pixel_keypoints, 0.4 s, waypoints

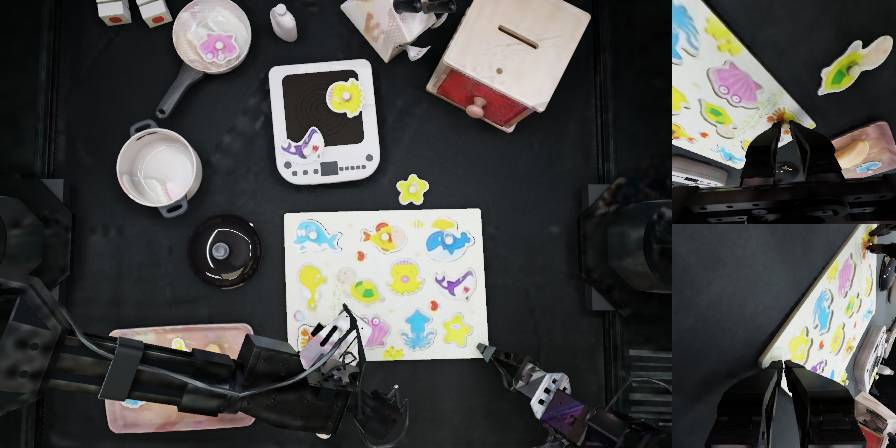R 217 184 647, -64 -35 69, -55 -41 -72, 0. L -27 173 645, -8 -1 100, -61 79 -4, 9. Camera 677, 2 -7 -100

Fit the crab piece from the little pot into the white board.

R729760510652686512647681513 L475705507475683506484666506
